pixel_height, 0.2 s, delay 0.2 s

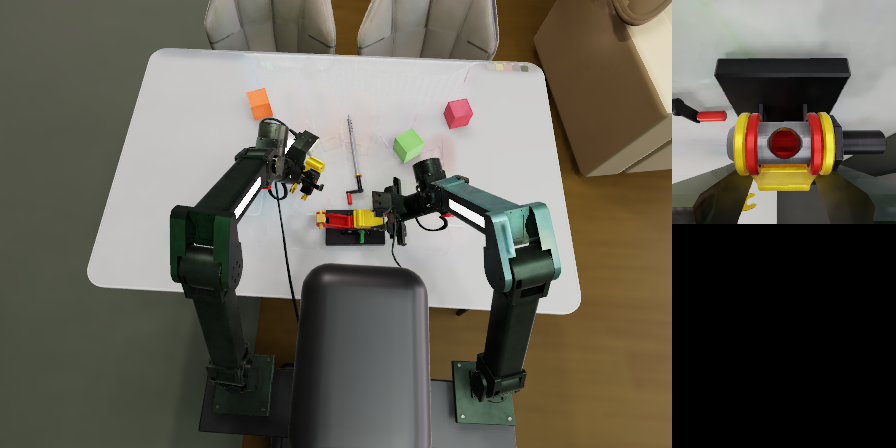R 91 872 329, -72 69 -1, 1 0 -100, 45. L -82 835 428, 38 87 31, -81 15 57, 45. Camera 949, -1 94 34, 100 1 0

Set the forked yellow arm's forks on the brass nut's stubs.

R375219077500500500455 L327195142528555470455
